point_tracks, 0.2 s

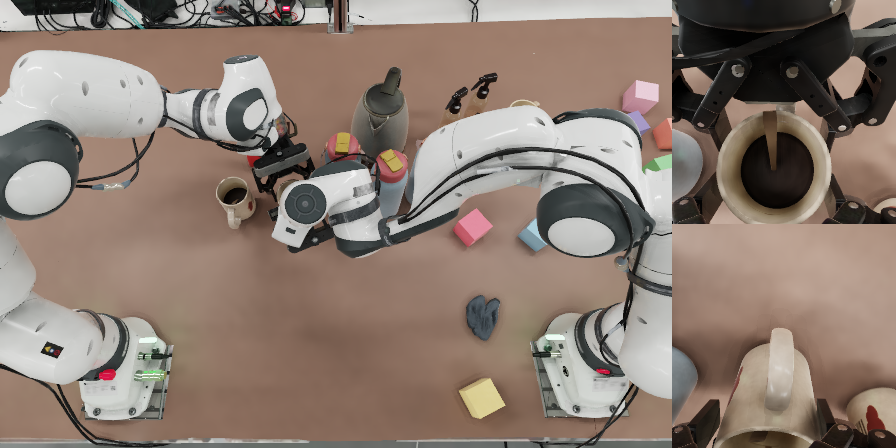R -99 -50 1054, -13 -5 99, -92 39 -11, 79. L -113 -79 1061, 21 69 69, -92 39 -11, 79. Camera 1036, -2 -36 -93
0: (298.6, 204.1, 0.935)
1: (314.7, 196.6, 1.059)
2: (278.0, 211.6, 1.049)
10: (276.8, 154.3, 0.979)
11: (272.9, 200.2, 1.056)
12: (309.4, 185.3, 1.067)

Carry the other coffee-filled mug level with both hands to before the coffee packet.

0: (298.4, 203.7, 0.938)
1: (306.8, 199.3, 1.060)
2: (285.0, 208.1, 1.054)
10: (278.0, 154.1, 0.979)
11: (280.9, 196.9, 1.059)
12: (302.8, 188.2, 1.066)
